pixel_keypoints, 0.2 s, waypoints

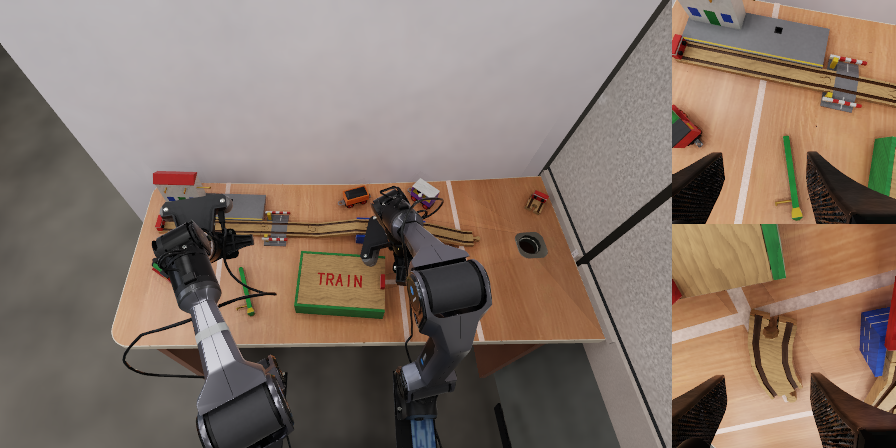R 176 90 932, 32 54 78, 25 -84 48, 54. L -241 45 809, -9 5 99, 98 -16 10, 53. Camera 921, 0 -50 -86

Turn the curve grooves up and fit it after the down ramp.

R570540552577600546582555547 L365534500400528501360538500
